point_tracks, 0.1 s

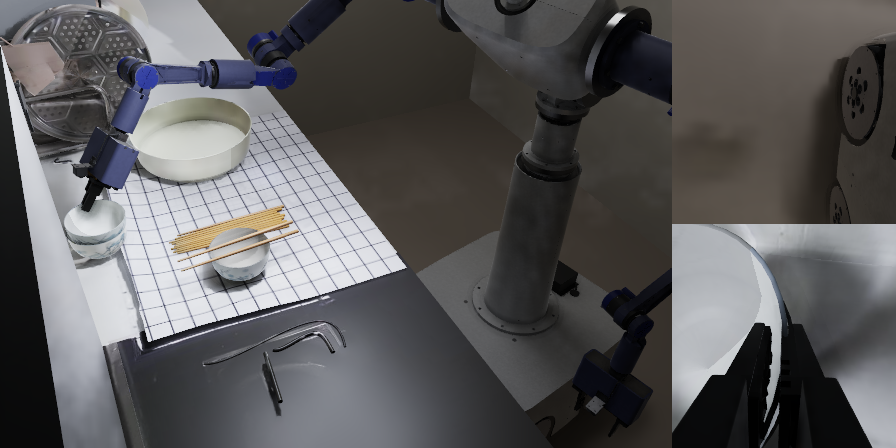R -504 -40 1346, -44 90 6, -58 -34 74, 4. L 591 442 1519, -11 82 56, -63 -50 60, 82. Base. Camera 893, 0 -78 -63
0: (111.5, 150.7, 1.338)
1: (88.5, 206.2, 1.338)
2: (84.9, 202.5, 1.355)
10: (613.3, 381.8, 1.452)
11: (576.3, 403.4, 1.550)
12: (614.8, 433.4, 1.488)
base: (0.000, 0.000, 0.000)

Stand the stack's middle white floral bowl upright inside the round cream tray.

0: (109.5, 136.8, 1.316)
1: (86.1, 193.0, 1.317)
2: (83.0, 190.0, 1.331)
10: (613.3, 381.7, 1.452)
11: (576.2, 403.4, 1.550)
12: (614.7, 433.4, 1.488)
